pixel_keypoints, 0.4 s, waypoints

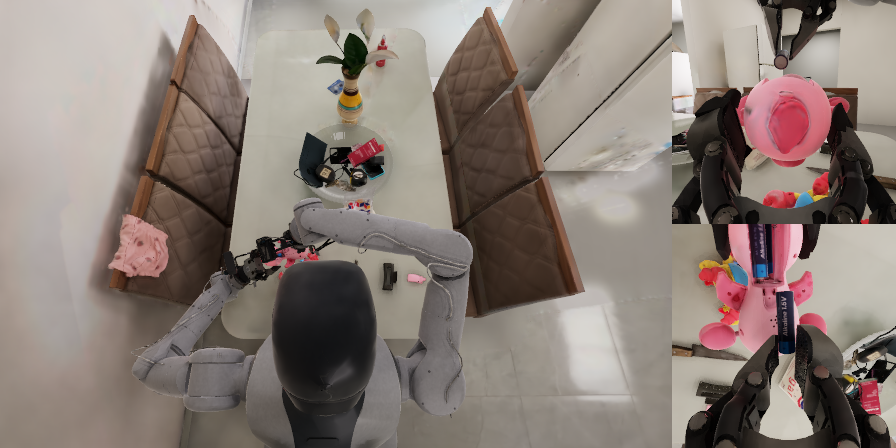R -133 53 1005, -32 25 91, -33 -93 14, 13. L -200 104 1053, 79 -48 -37, 36 86 -36, 68. Camera 1237, -1 -38 -93

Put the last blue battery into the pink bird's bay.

R463515501456532502454523500 L413572500441557507437538493
